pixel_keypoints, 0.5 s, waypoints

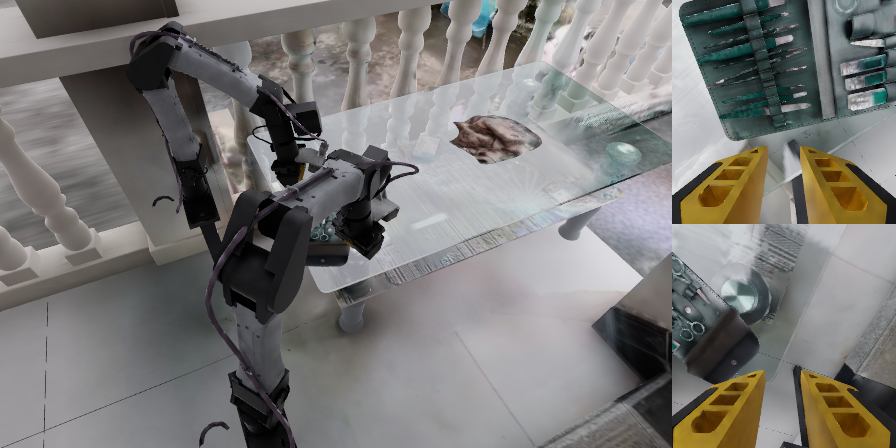R 52 49 856, 11 57 82, 73 52 -45, 29. L -104 -111 1070, 18 70 69, -21 71 -67, 26. Camera 791, 0 -65 -76

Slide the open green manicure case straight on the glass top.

R520490509515531505530548510 L462387501467447512469433506
